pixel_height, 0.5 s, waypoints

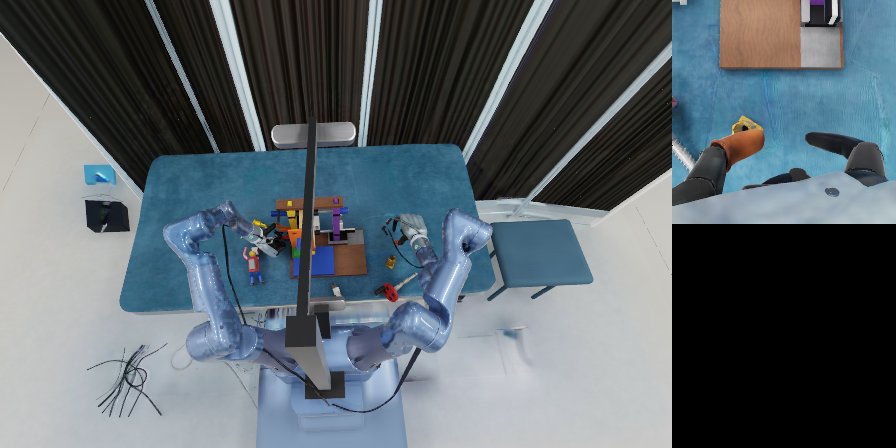R 202 1130 563, -47 88 1, -4 -3 100, 33, tips 2 100 113, -8 128 135, -13 79 74, -29 85 66, -47 88 59. L -208 1156 608, 47 22 85, 2 97 -26, 16, tips -3 104 108, 14 122 133, 23 76 91, 36 82 75, 55 87 71. Camera 1265, -1 88 48, 100 1 0

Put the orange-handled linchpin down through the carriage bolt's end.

R395236135500500500506t500500500i500499500r500500500l500500500 L282229103500500500484t500500501i500499500r500500500
